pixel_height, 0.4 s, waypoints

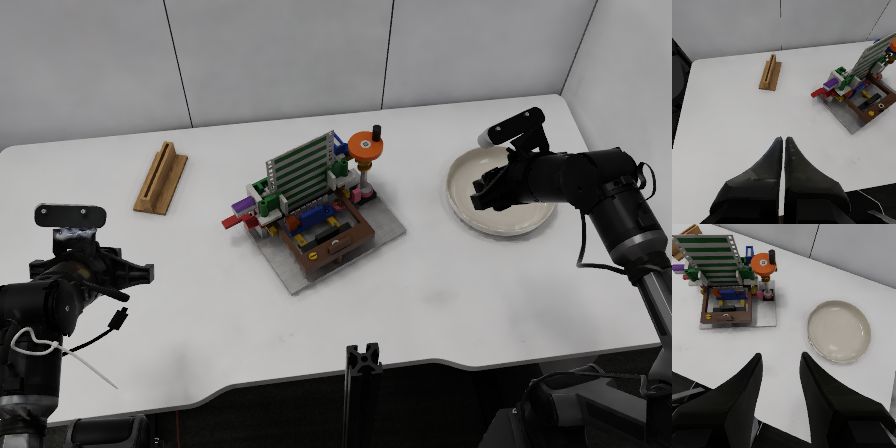R 220 728 577, -32 76 57, 87 -1 50, 33. L -289 744 461, 3 70 72, 100 0 -4, 0. Camera 1039, 0 82 57, 100 0 0

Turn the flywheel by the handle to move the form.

R514207303502515503502 L113257295500500500500
